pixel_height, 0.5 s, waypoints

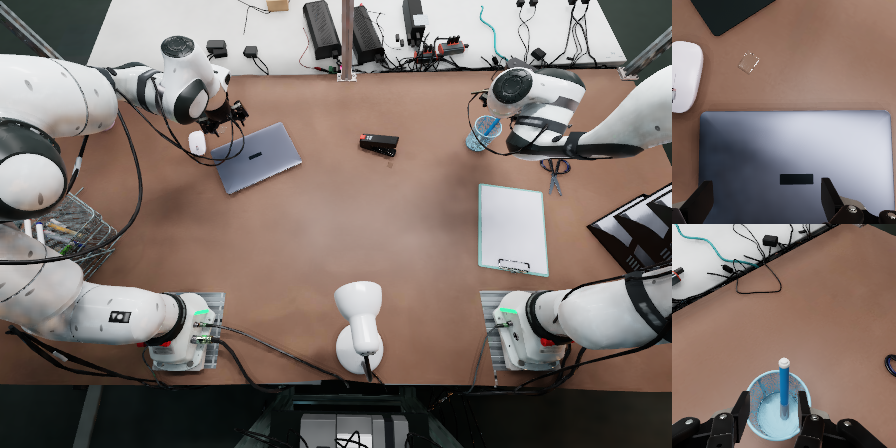R 510 727 626, 44 75 49, 74 0 -67, 45. L -376 780 608, -7 99 15, 89 0 45, 88. Camera 933, -2 95 32, 100 2 0

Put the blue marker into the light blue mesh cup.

R501110209500500500501 L231130153500500500501
